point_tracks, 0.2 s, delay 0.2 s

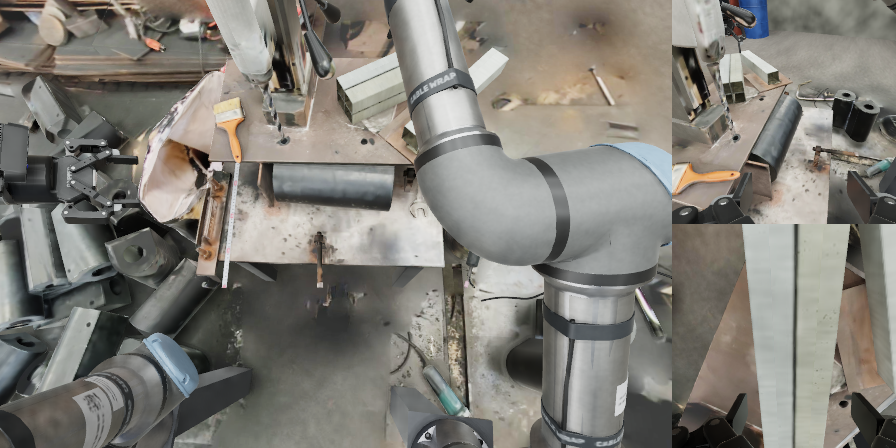R 142 -377 750, -22 42 88, 43 85 -30, 87. L -344 -74 596, 87 -4 50, 22 93 -30, 82. Camera 893, -5 -31 -95
0: (425.4, -2.9, 0.644)
1: (389.1, 35.4, 0.766)
2: (413.2, 69.6, 0.734)
10: (50.4, 179.9, 0.537)
11: (139.9, 208.3, 0.581)
12: (137.4, 156.0, 0.612)

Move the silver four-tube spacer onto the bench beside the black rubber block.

0: (420.8, 10.3, 0.672)
1: (386.4, 45.2, 0.793)
2: (409.6, 78.7, 0.761)
10: (50.4, 179.8, 0.537)
11: (139.9, 208.3, 0.581)
12: (137.5, 156.1, 0.612)
